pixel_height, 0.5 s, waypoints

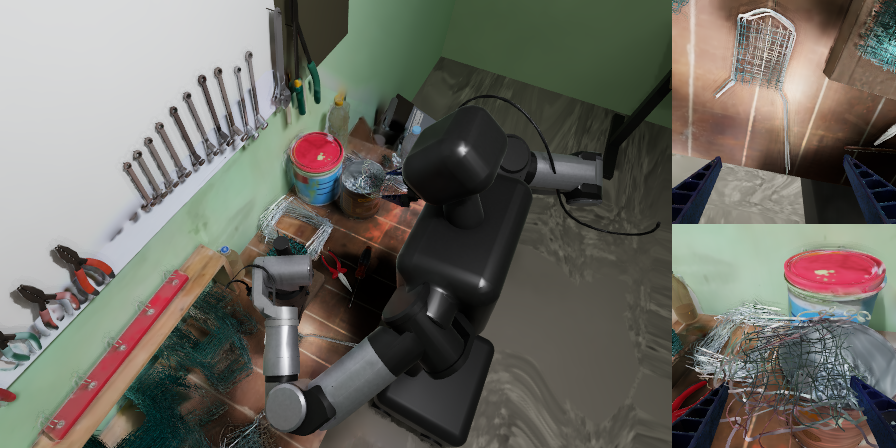R 166 972 751, -92 29 25, 27 1 96, 96. L -99 1012 329, 1 100 0, 23 0 97, 98. Camera 1211, 0 85 53, 100 0 0

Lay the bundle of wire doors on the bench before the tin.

R411207177499496496484 L299315198500500500501
